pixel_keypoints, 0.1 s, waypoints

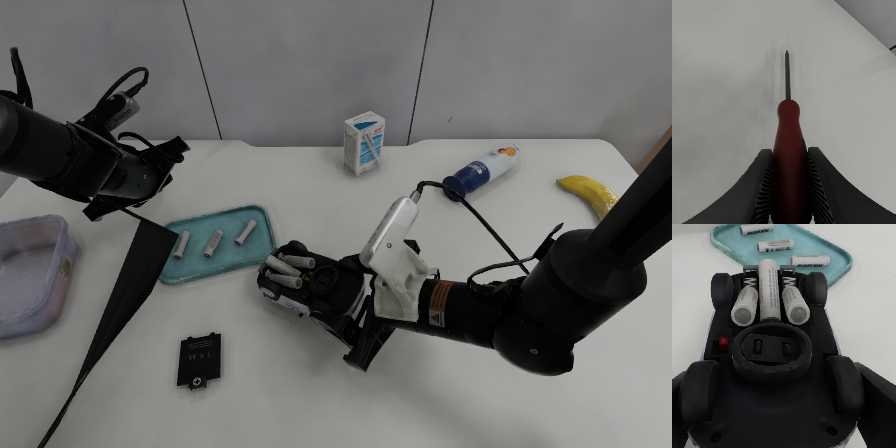R 2 83 457, -76 -1 65, 46 -71 53, 80. L -290 -66 582, -14 -2 99, 75 -65 10, 19. Camera 465, 1 -66 -75

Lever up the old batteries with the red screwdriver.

R588622498490628524512571476 L302442590314438559302444554
